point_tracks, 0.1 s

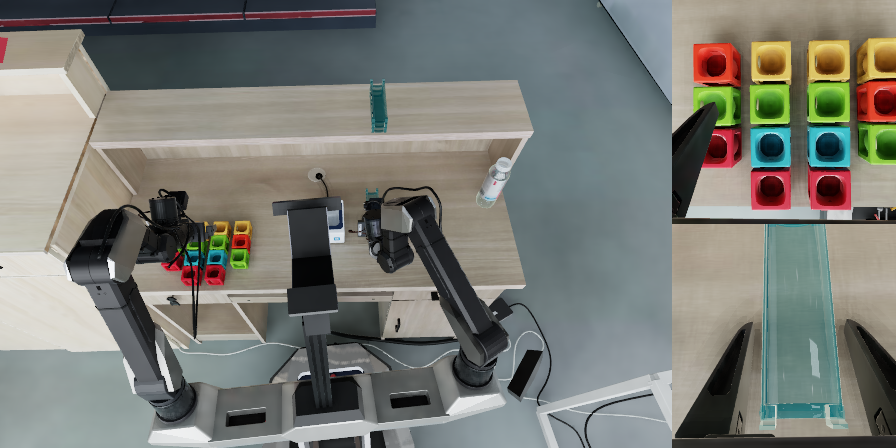R 116 -22 1272, 0 -48 88, 100 -2 -1, 53. L -380 8 1102, 1 -18 98, 100 -1 -1, 105. Camera 1108, -2 -50 -87
0: (377.1, 236.8, 1.167)
1: (361.9, 217.0, 1.273)
2: (385.8, 216.6, 1.272)
10: (175.7, 236.3, 0.984)
11: (216.8, 226.6, 1.101)
12: (170.1, 227.3, 1.103)

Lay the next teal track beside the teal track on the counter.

0: (377.3, 228.6, 1.136)
1: (361.5, 208.4, 1.241)
2: (386.2, 208.2, 1.240)
10: (175.7, 236.3, 0.984)
11: (217.0, 226.6, 1.101)
12: (170.0, 227.3, 1.103)
